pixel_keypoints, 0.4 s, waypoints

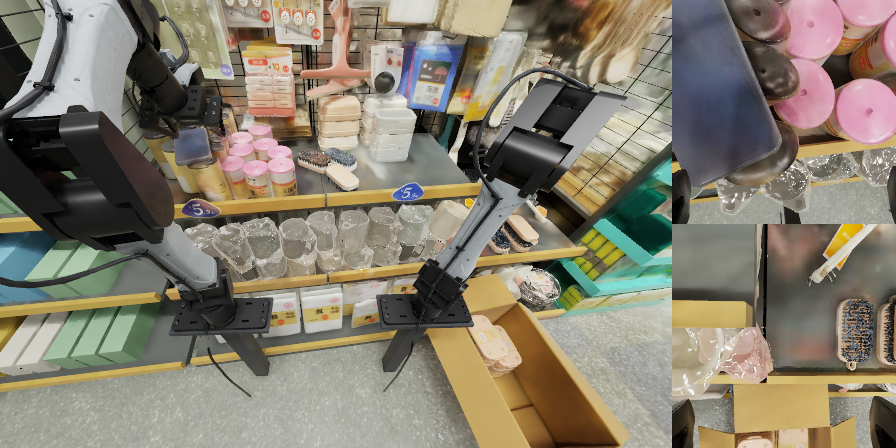R 468 -107 683, -3 35 93, 99 -15 9, 87. L -295 -198 525, -2 27 96, 100 -2 3, 98. Camera 469, 2 -69 -72

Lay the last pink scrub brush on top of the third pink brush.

R655365394603416413644405421 L325294500390361500335363500
